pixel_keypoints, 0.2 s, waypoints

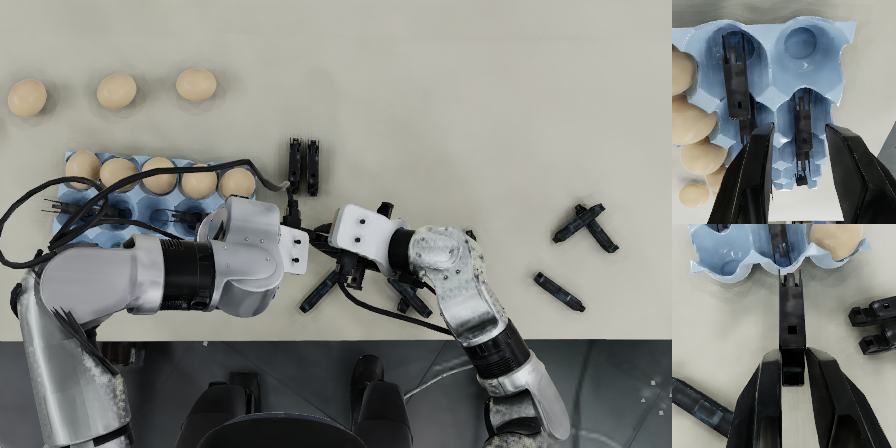R -17 19 831, -82 -11 55, 25 -95 18, 14. L -142 32 789, -34 12 93, -11 98 -17, 29. Camera 864, 6 -17 -98

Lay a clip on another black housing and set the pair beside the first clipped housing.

R573543500484535502489511499 L401530513358570499361513497
